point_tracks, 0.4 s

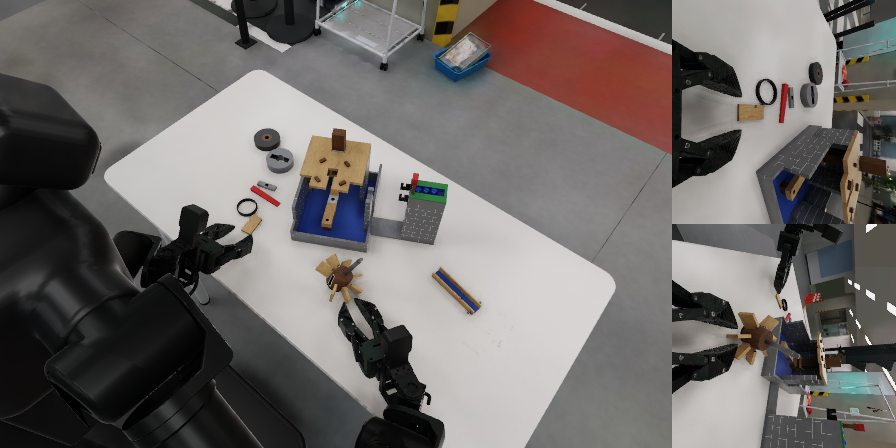R 33 175 1019, -39 -58 72, 92 -24 31, 24. L -229 22 1145, 43 -30 85, 86 41 -29, 49. Camera 976, -1 -56 -83
0: (375.9, 347.6, 0.933)
1: (341.8, 307.9, 1.012)
2: (360.2, 302.1, 1.026)
10: (209.1, 250.4, 1.043)
11: (253.2, 239.2, 1.135)
12: (230.2, 227.3, 1.155)

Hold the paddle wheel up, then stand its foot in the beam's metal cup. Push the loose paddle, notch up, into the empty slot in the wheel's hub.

0: (372.7, 342.7, 0.942)
1: (339.4, 303.6, 1.022)
2: (357.3, 298.0, 1.035)
10: (212.9, 246.8, 1.053)
11: (256.0, 235.8, 1.146)
12: (233.4, 224.2, 1.165)
